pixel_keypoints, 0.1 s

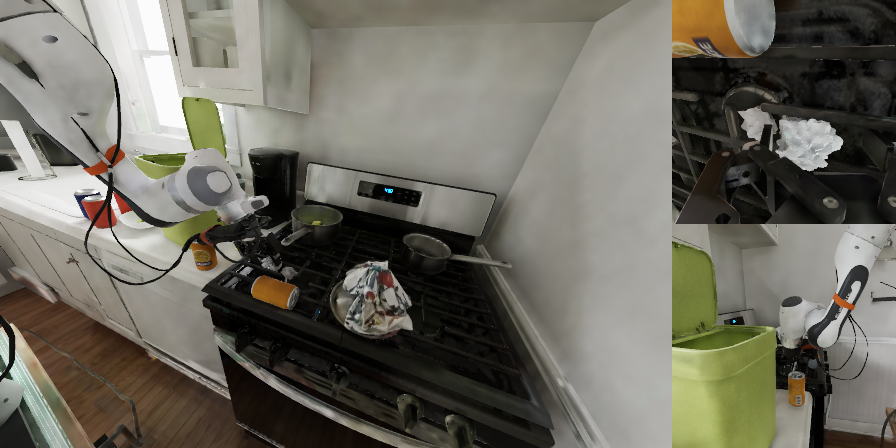R -208 126 611, 33 86 38, -88 14 46, 83. Camera 438, 10 -89 -44

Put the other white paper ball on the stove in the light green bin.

R417513509444561523430562493
